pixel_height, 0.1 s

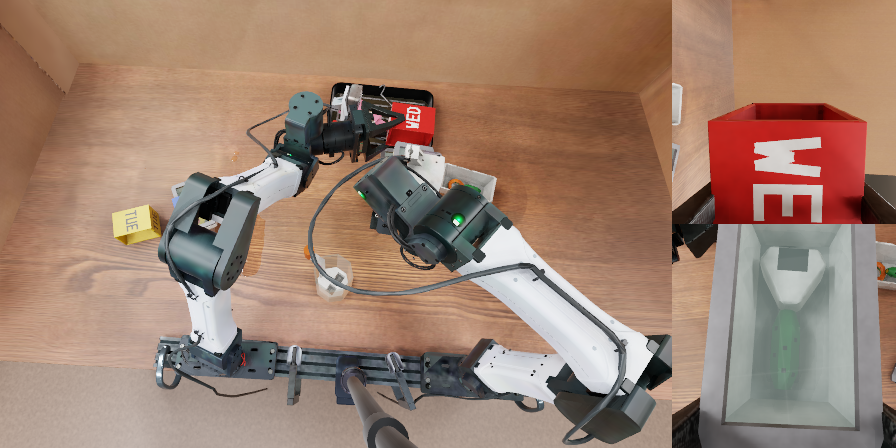R 128 590 264, 10 82 56, 99 -1 -17, 70. L 122 616 440, 98 2 19, 2 -100 3, 55. Camera 858, 1 93 37, 100 -1 0

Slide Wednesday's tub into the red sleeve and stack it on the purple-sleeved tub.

R407206268500500500460 L397128255502501498459
